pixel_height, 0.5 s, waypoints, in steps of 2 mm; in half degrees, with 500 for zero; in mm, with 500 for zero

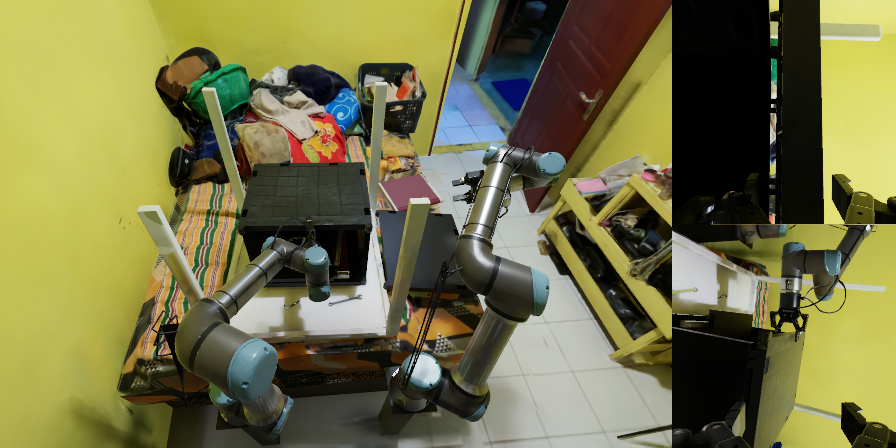R 417 811 854, -95 30 5, -30 -95 -8, 80. L -104 967 833, -16 2 99, -1 -100 2, 64. Camera 1328, 0 76 65, 100 0 0

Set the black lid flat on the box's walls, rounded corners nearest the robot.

R453191259500500500500 L311240182500500501499
